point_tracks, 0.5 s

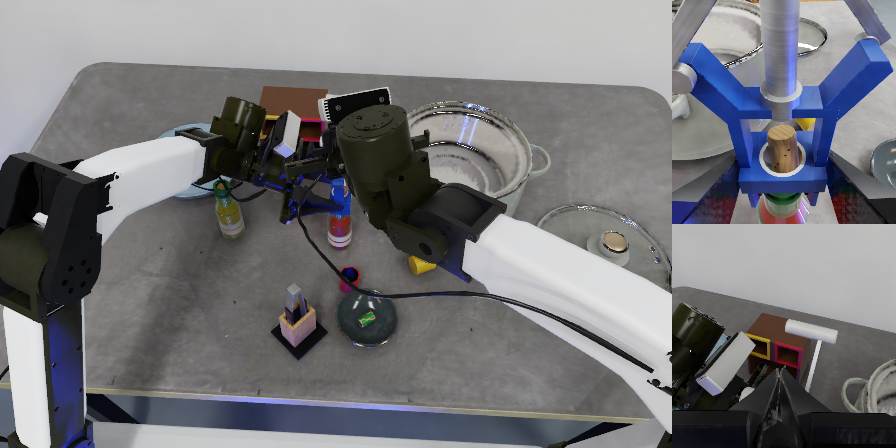R 4 -116 598, -29 -53 80, 95 -23 19, 0. L 2 -47 759, 91 29 29, -8 81 -58, 46. Camera 726, 1 -58 -81
0: (372.5, 173.6, 0.502)
1: (331.4, 131.8, 0.596)
2: (346.7, 128.7, 0.600)
10: (264.8, 169.0, 0.724)
11: (335.7, 210.7, 0.740)
12: (338.9, 178.2, 0.778)

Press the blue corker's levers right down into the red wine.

0: (369.7, 187.3, 0.511)
1: (329.3, 143.7, 0.605)
2: (344.5, 140.4, 0.608)
10: (264.6, 168.9, 0.724)
11: (336.7, 199.0, 0.753)
12: (337.7, 189.1, 0.765)
